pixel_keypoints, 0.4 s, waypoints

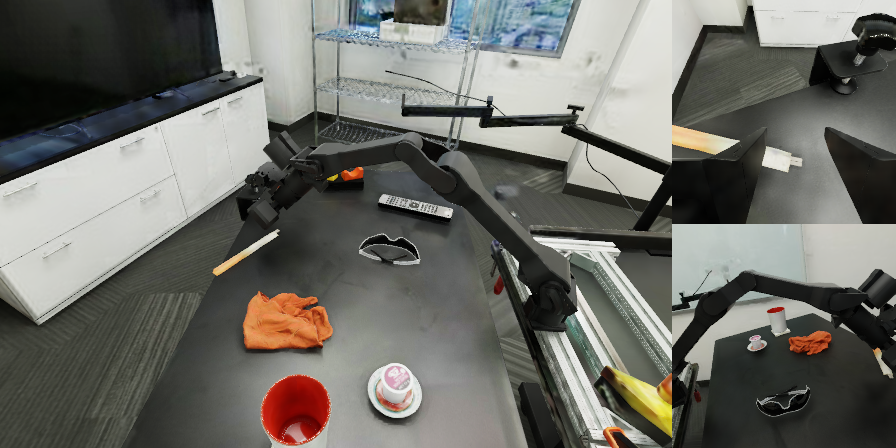R -171 -33 891, -60 39 70, 46 -54 70, 52. Camera 581, 0 -79 -61

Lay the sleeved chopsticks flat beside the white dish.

R448469478414518468431491479
